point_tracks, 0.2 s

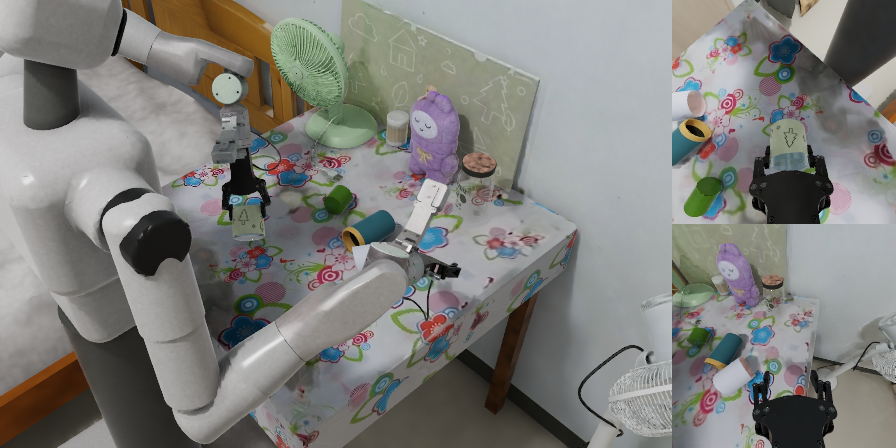R 175 65 1193, 43 -4 90, 85 35 -39, 70. L -187 -26 1391, 10 97 22, -99 9 6, 60. Camera 1000, 0 -74 -68
0: (411.2, 266.9, 1.085)
1: (410.5, 251.0, 1.210)
2: (455.8, 269.7, 1.175)
10: (239.7, 154.8, 1.364)
11: (228.7, 213.2, 1.393)
12: (266.0, 209.7, 1.388)

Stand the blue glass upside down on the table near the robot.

10: (235.4, 153.9, 1.388)
11: (234.6, 211.7, 1.396)
12: (252.8, 209.2, 1.396)
